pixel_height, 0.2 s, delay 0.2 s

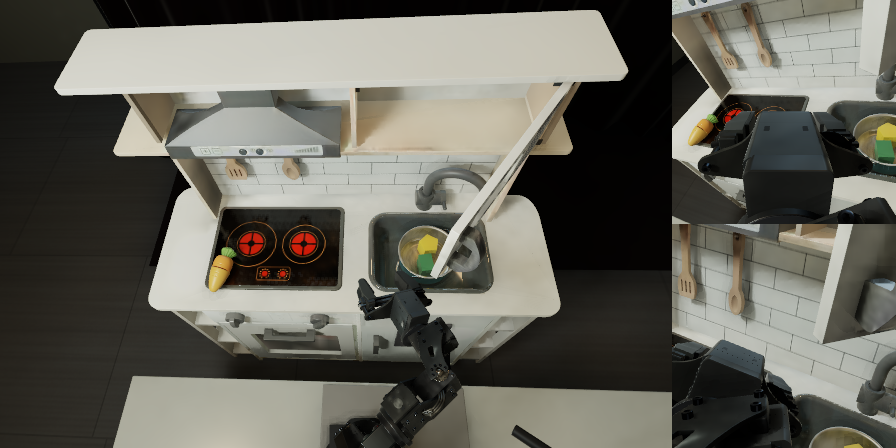R 32 539 209, -36 35 86, 92 26 28, 50. Camera 797, -6 86 50, 100 7 0

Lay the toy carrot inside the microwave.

R319271248475502491501
